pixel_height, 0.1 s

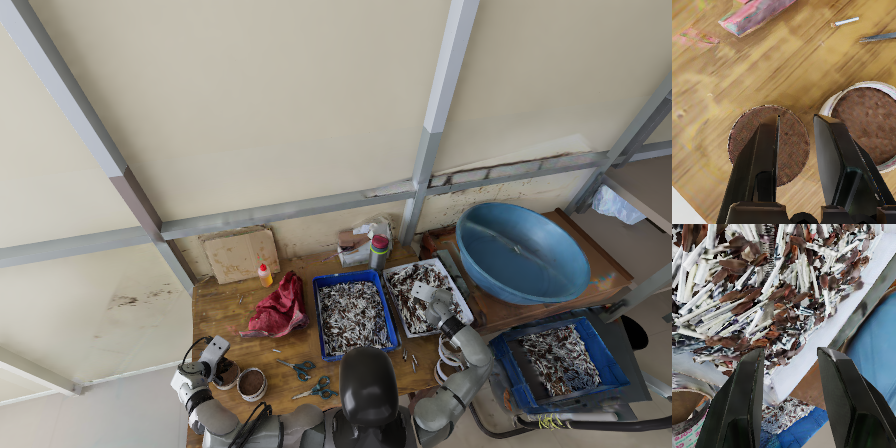R 346 947 520, 24 85 47, 44 -52 73, 28. L -324 965 321, 30 82 48, 85 0 -52, 19. Camera 1079, 0 74 68, 100 0 0

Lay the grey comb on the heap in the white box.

R438302135498499501501 L228362114500500500501
